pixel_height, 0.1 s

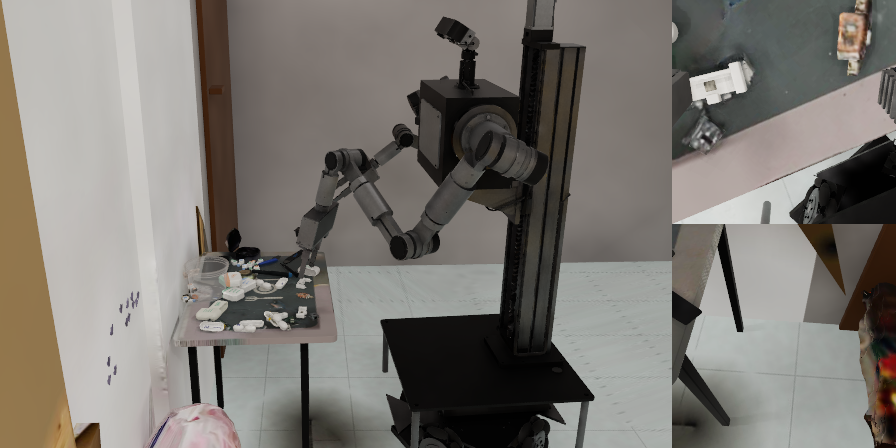R -18 709 2193, -79 62 -5, -10 -4 99, 92. L -77 749 1716, -23 97 8, 33 0 95, 68. Camera 860, 0 34 94, 100 0 0

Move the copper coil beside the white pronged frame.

R330197152500500500500 L310268124500500500524
